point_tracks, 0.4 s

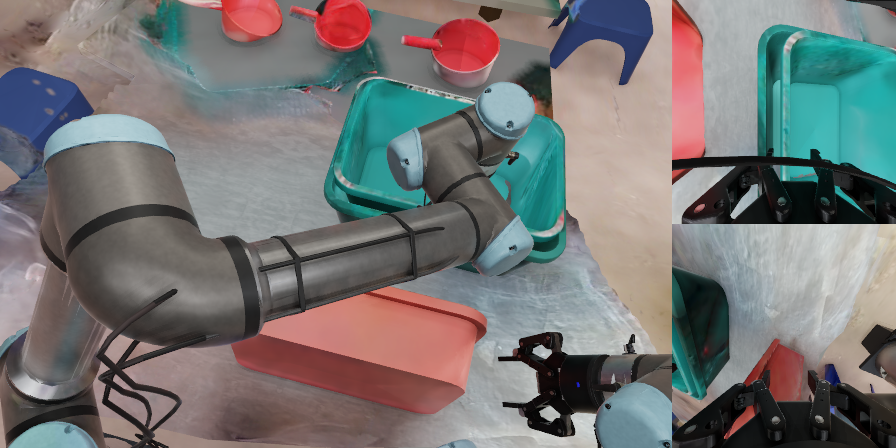R 269 246 779, -51 24 83, 1 96 -27, 63. L 212 -46 939, -3 33 94, 26 -91 33, 62. Camera 956, 9 -54 -84
0: (578.5, 383.5, 0.680)
1: (505.7, 354.1, 0.790)
2: (511.2, 409.7, 0.768)
10: (466.1, 171.7, 0.826)
11: (452.6, 180.2, 0.952)
12: (444.7, 219.0, 0.926)

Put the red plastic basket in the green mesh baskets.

0: (578.5, 383.3, 0.680)
1: (505.8, 354.3, 0.790)
2: (511.3, 409.5, 0.768)
10: (448.9, 167.4, 0.822)
11: (432.4, 180.8, 0.948)
12: (429.0, 219.6, 0.915)
